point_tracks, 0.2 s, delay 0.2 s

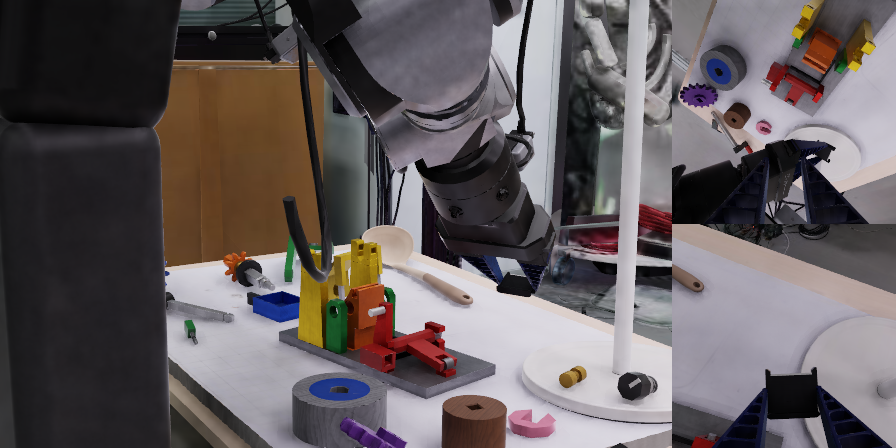R 200 61 1076, 39 52 76, 85 10 -51, 39. L 46 -106 1083, 7 99 -13, 38 9 92, 26. Camera 385, 0 -98 -21
0: (488.2, 222.2, 0.985)
1: (492.2, 275.7, 1.091)
2: (543.5, 282.9, 1.061)
10: (369.4, 24.5, 1.099)
11: (384.7, 132.4, 1.105)
12: (370.4, 124.7, 1.062)

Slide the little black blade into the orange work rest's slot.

0: (473.4, 220.2, 0.976)
1: (494.6, 267.6, 1.078)
2: (512.1, 269.3, 1.068)
10: (369.6, 24.5, 1.099)
11: (384.8, 132.4, 1.105)
12: (370.6, 124.8, 1.062)
